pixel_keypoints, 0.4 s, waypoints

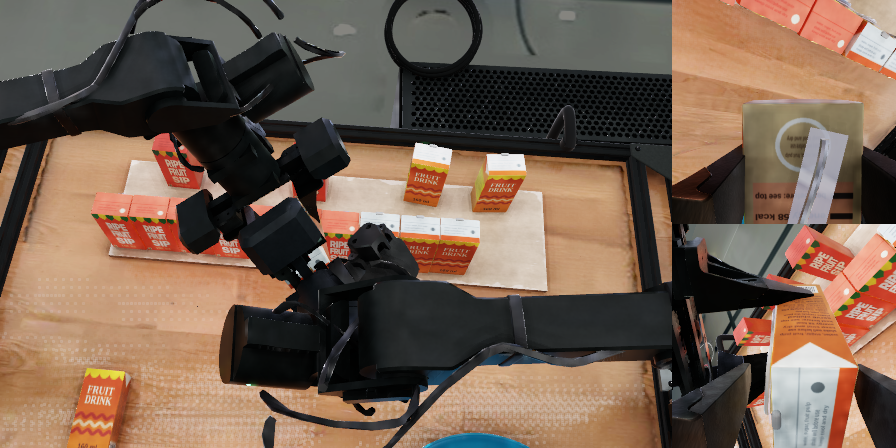R -34 33 667, -28 -41 87, 50 71 50, 50. L -44 3 718, 44 56 70, 86 -49 -15, 44. Camera 848, 1 -42 -91

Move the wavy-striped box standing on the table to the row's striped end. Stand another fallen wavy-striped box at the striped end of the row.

R499646506458533519475567492 L399399500479486501440521499
